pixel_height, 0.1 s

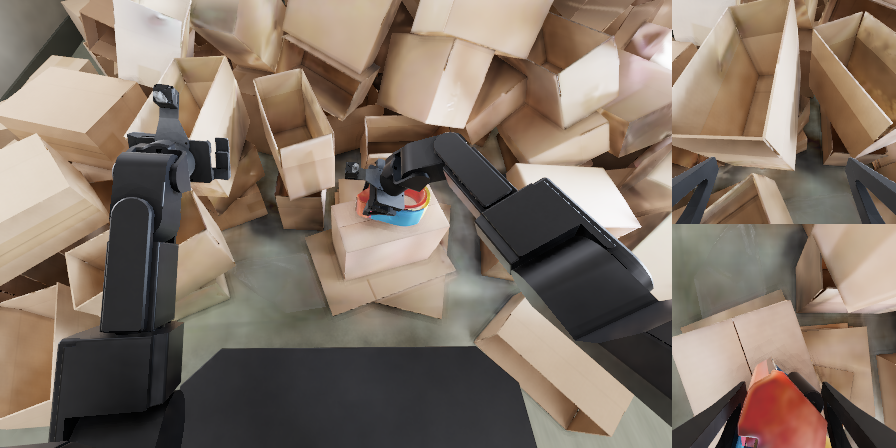R 72 560 392, -44 89 15, 6 -14 99, 58. L -255 393 388, -10 55 83, 99 13 4, 99. Base. Camera 840, 0 86 51, 100 0 0

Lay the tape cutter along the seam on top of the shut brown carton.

R368202274500500500459 L194149447500500500500 B500500500
